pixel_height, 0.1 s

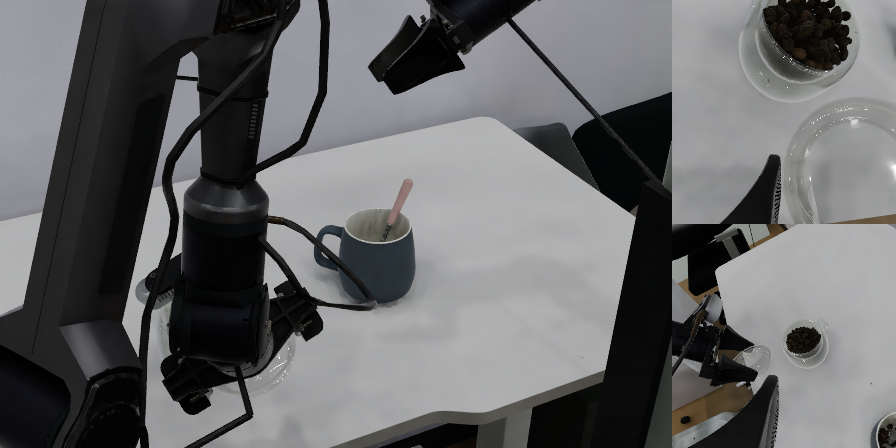R 53 368 875, -81 54 -25, -9 30 95, 100. L -82 562 675, 0 71 70, 83 -39 40, 91. Camera 669, 0 53 85, 100 0 0

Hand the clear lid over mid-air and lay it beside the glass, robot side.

R386069303499504501501 L242383073491507525459
